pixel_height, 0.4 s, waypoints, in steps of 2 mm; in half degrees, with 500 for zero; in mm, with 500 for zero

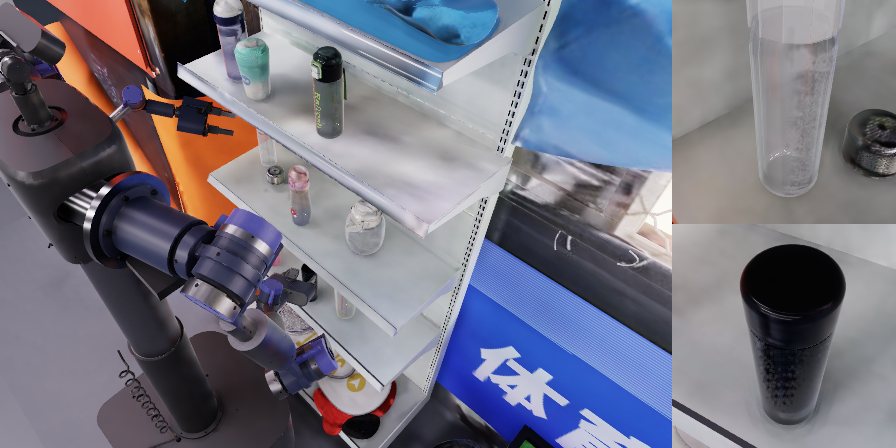R -122 1380 998, 26 54 80, 95 0 -31, 82. L -363 1044 1396, 95 31 6, 7 -1 -100, 90. Camera 1601, 0 75 67, 100 0 0

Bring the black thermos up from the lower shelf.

R307273098500500500501 L231124279499500500500
